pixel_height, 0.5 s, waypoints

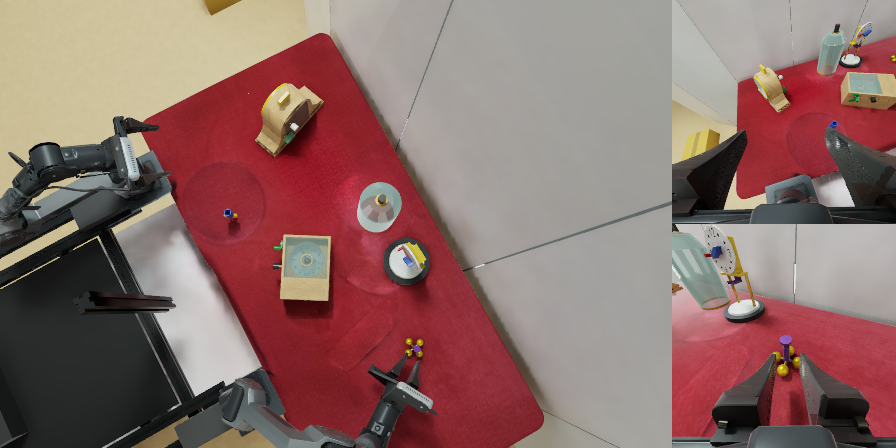R 187 1344 -129, 47 39 79, 86 0 -51, 28. L -397 1133 349, 77 57 29, 26 13 -96, 100. Camera 1397, 0 99 16, 100 0 0

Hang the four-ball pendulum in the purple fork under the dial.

R411361047498499500501 L159151265
